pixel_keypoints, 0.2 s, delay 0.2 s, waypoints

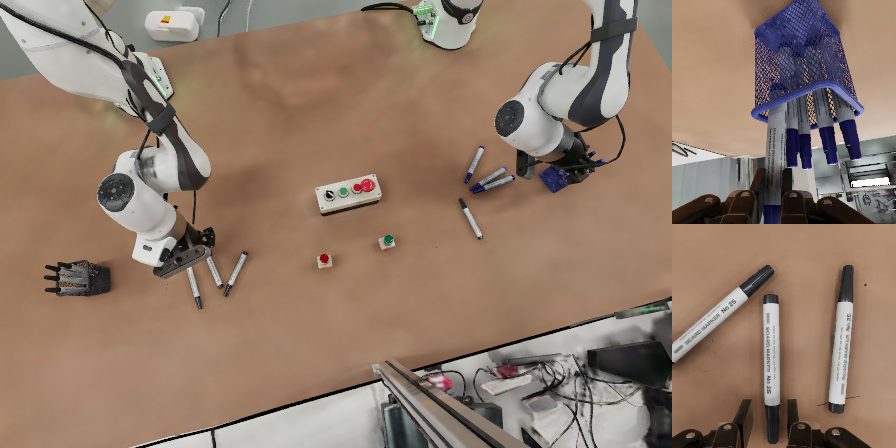R -362 82 922, 8 41 91, -88 46 -13, 30. L 647 -147 869, 84 18 51, 11 -98 18, 15. Camera 951, 0 -27 -96

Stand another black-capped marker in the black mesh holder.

R349523516380541515361554514 L723400522745415521745426524
